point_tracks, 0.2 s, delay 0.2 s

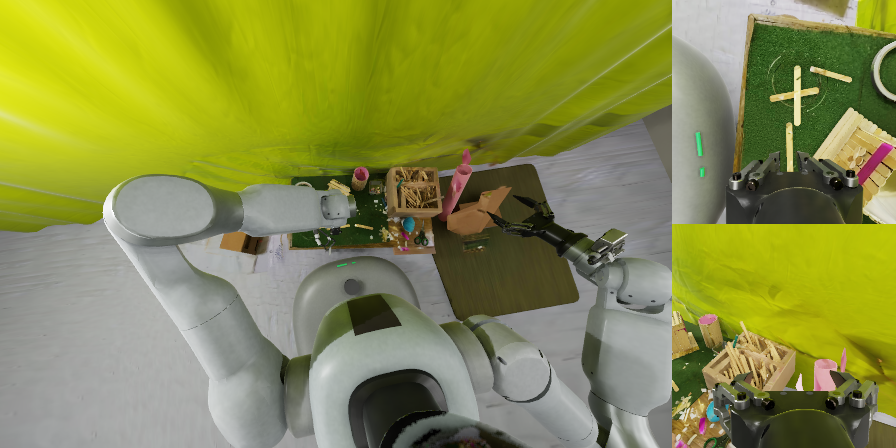R 498 -59 644, -41 -60 68, 86 -50 7, 97. L -6 11 847, 1 17 98, -16 -97 17, 20. Camera 899, 0 -17 -98
0: (544.2, 229.0, 0.562)
1: (485.6, 214.0, 0.640)
2: (516.7, 194.8, 0.648)
10: (334.0, 221.1, 0.729)
11: (333.8, 221.8, 0.850)
12: (335.3, 231.6, 0.843)

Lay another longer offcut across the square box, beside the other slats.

10: (333.4, 221.8, 0.760)
11: (333.1, 222.2, 0.881)
12: (334.7, 231.9, 0.874)
